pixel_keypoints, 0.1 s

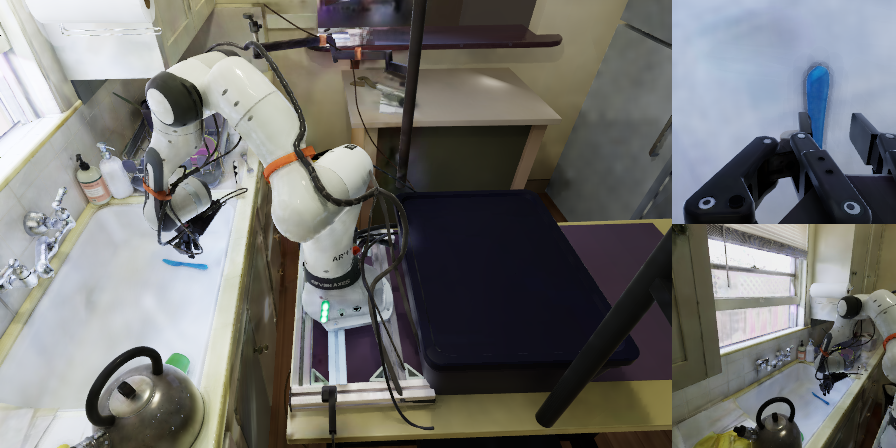R -473 91 1324, 0 75 67, -22 65 -73, 32. Camera 852, 0 -75 -67

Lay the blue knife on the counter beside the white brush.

R351505506363538502356551508
